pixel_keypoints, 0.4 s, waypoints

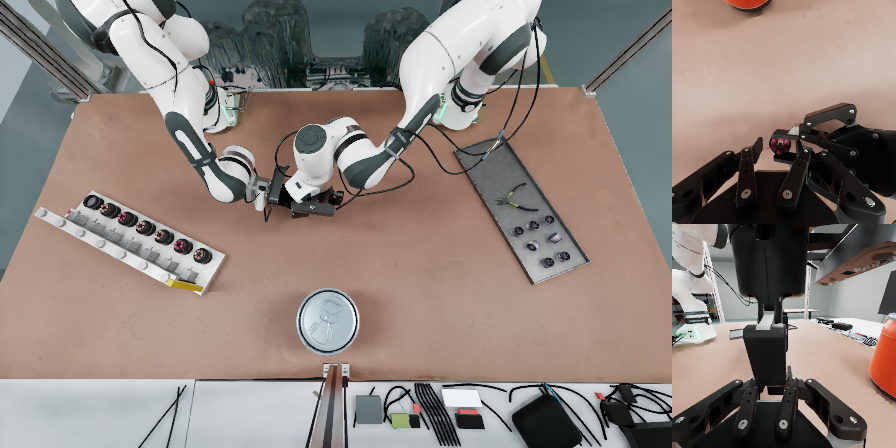R -49 -66 879, 97 22 14, -16 93 -33, 36. L -44 -66 879, 2 33 94, -99 -14 7, 57. Camera 943, -2 -33 -94

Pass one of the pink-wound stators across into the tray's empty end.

R451458500486467493485475506 L484447500482470498491472502
